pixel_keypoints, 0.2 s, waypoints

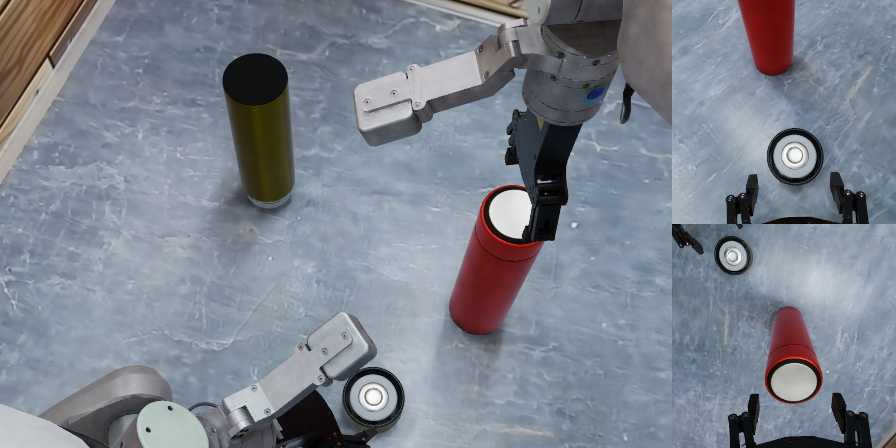R 164 -29 695, 2 48 88, -9 -87 48, 70. L 6 181 811, 58 0 82, 55 74 -39, 69. Camera 865, 1 -47 -88

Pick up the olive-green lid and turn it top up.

R719324500701521499678383502 L429808498533830497482715499
